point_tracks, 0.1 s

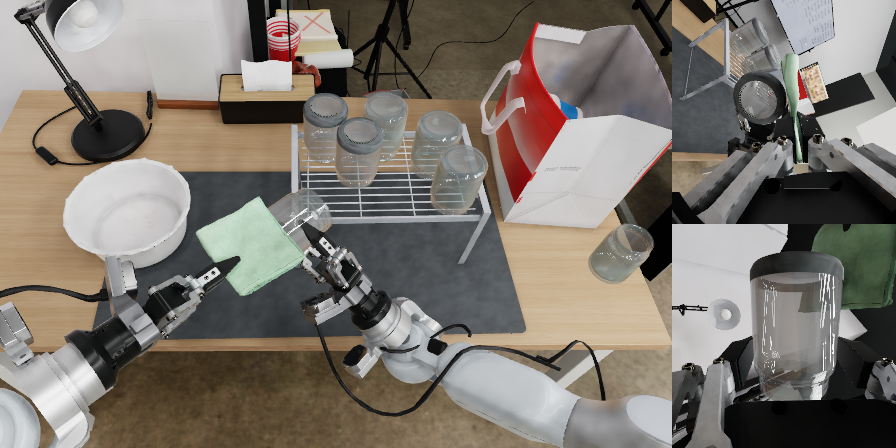R -62 2 709, -63 -70 -34, 49 -2 -87, 73. L -124 47 610, 66 -49 57, 38 -43 -82, 6. Camera 857, 4 -58 -81
0: (345.2, 282.0, 0.749)
1: (278.6, 225.8, 0.749)
2: (306.5, 224.6, 0.668)
10: (145.7, 322.7, 0.542)
11: (235.2, 258.8, 0.600)
12: (230.5, 266.8, 0.621)

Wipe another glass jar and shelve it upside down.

0: (345.5, 281.8, 0.746)
1: (284.4, 225.0, 0.727)
2: (300.5, 224.5, 0.681)
10: (145.4, 322.4, 0.544)
11: (233.9, 259.7, 0.605)
12: (230.2, 265.9, 0.621)
